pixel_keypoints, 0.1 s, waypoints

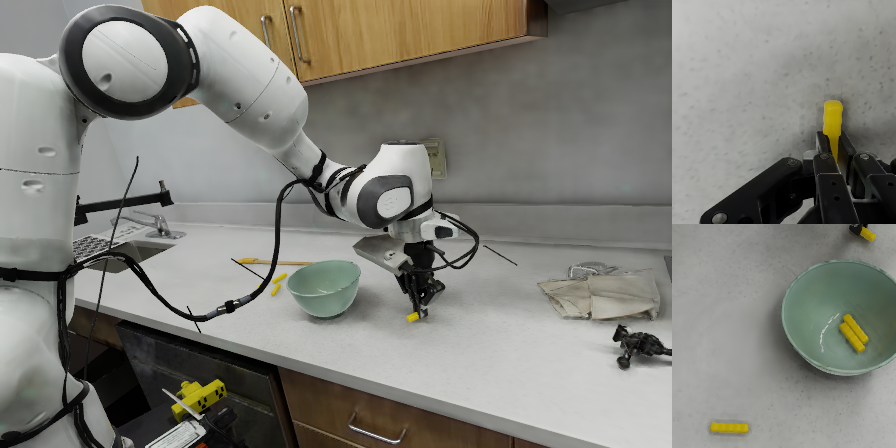R 171 176 798, 16 92 35, -49 -23 84, 10. Camera 467, -17 -93 -32

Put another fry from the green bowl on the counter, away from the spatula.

R580551500596639485579624507
